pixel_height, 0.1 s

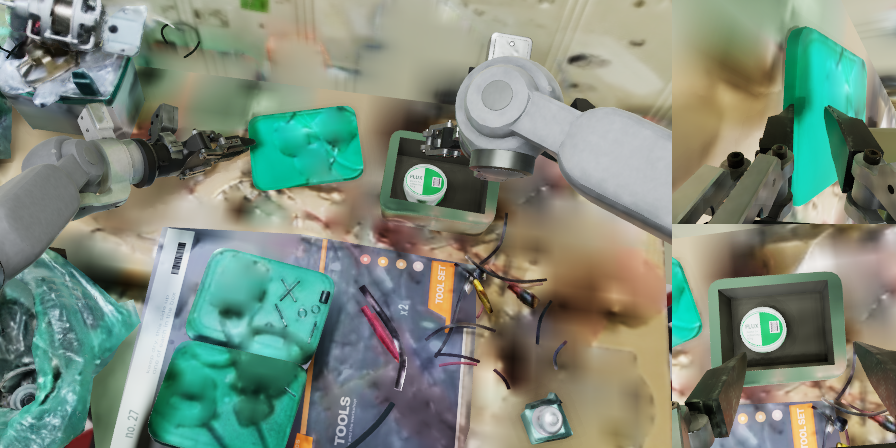R 173 835 487, 5 93 38, 99 1 -16, 74. L -139 988 594, 72 52 46, 56 -83 6, 21. Camera 1010, 0 91 42, 100 0 0

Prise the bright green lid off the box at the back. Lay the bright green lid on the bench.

R461159153500488499499 L246146020500500500503
